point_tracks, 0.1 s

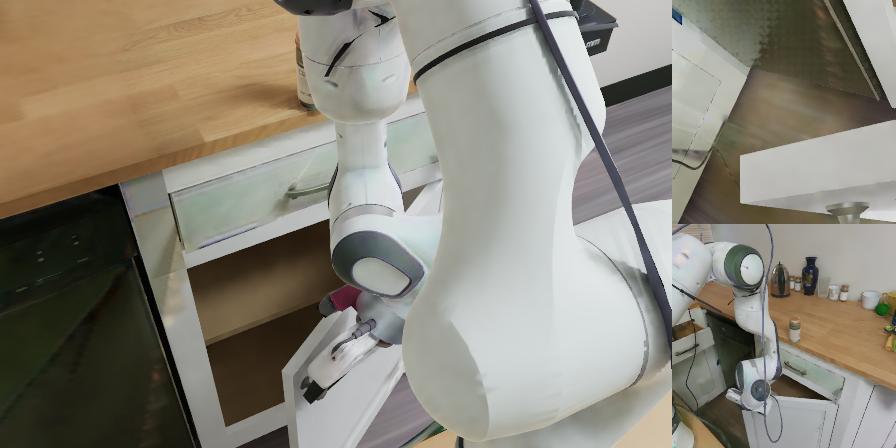R -24 239 1010, -54 68 50, 52 -20 83, 29. Camera 595, 0 -68 -73
0: (365.4, 339.3, 0.949)
1: (310.0, 395.2, 0.989)
2: (328.1, 381.7, 1.030)

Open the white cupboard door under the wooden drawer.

0: (393.8, 345.4, 0.938)
1: (345.9, 410.1, 0.974)
2: (359.2, 395.7, 1.012)
